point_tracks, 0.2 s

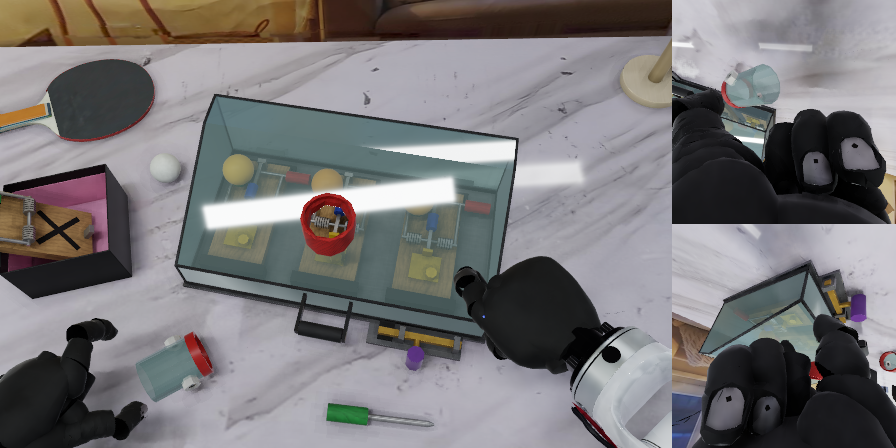R 160 88 627, -16 27 95, 17 95 -24, 36, tips -60 -108 191, -48 -153 203, -50 -116 104, -25 -109 113, -14 -107 107. L -235 165 635, 65 3 76, -47 -77 43, 70, tips -43 96 214, -28 177 219, -23 116 122, -2 109 119, 11 106 111. Camera 698, -4 -48 -88
0: (548.2, 290.7, 0.513)
1: (485.2, 283.5, 0.634)
2: (498.0, 336.9, 0.620)
3: (-0.060, -0.108, 0.191)
4: (-0.048, -0.153, 0.203)
5: (-0.050, -0.116, 0.104)
6: (-0.025, -0.109, 0.113)
7: (-0.014, -0.107, 0.107)
10: (-14.2, 404.5, 0.544)
11: (97.9, 345.4, 0.655)
12: (124.3, 421.5, 0.616)
13: (-0.043, 0.096, 0.214)
14: (-0.028, 0.177, 0.219)
15: (-0.023, 0.116, 0.122)
16: (-0.002, 0.109, 0.119)
17: (0.011, 0.106, 0.111)

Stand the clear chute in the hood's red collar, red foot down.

0: (548.2, 290.6, 0.513)
1: (484.8, 281.5, 0.634)
2: (498.5, 338.9, 0.620)
10: (-14.6, 405.5, 0.546)
11: (96.8, 345.5, 0.657)
12: (123.9, 423.7, 0.617)
13: (-0.042, 0.096, 0.214)
14: (-0.027, 0.177, 0.219)
